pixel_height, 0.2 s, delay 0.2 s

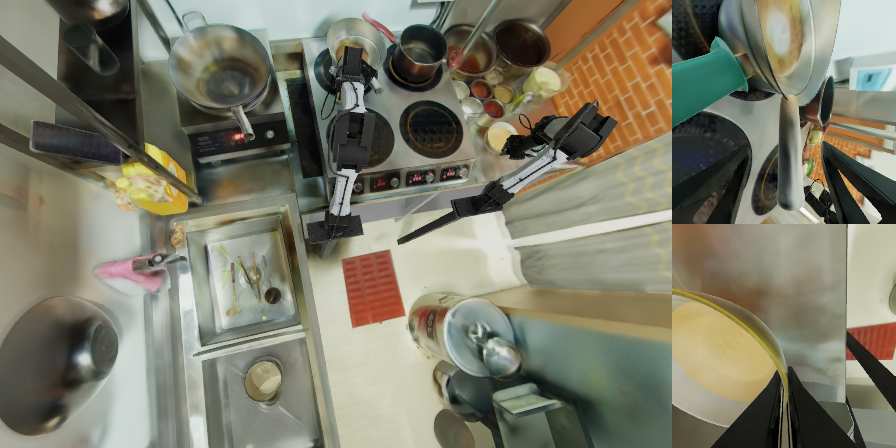R 864 978 588, 1 98 21, -3 21 -98, 7. L 182 785 745, 44 60 67, 44 -79 43, 74. Camera 1288, 9 97 23, 100 -9 0

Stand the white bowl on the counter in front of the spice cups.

R503153310500500500493 L365077513504501499501
